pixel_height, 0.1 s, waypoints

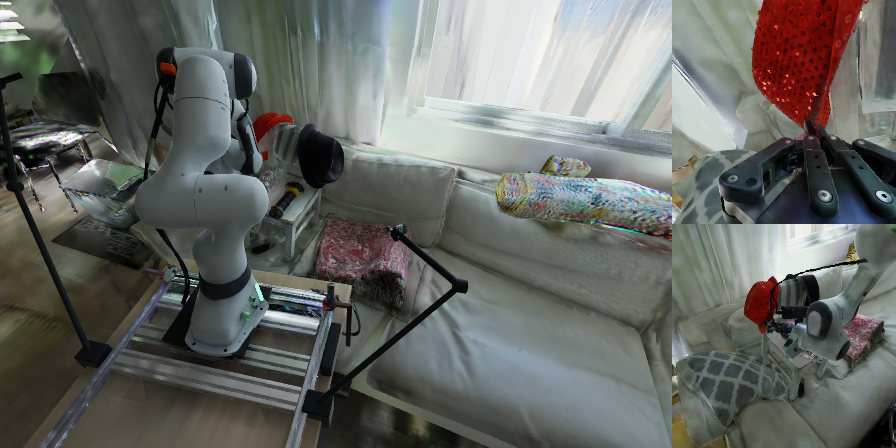R -346 715 1304, 24 20 95, 84 44 -31, 6. Camera 1135, 0 65 76, 100 0 0

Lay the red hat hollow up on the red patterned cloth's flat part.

R242139479500492493494
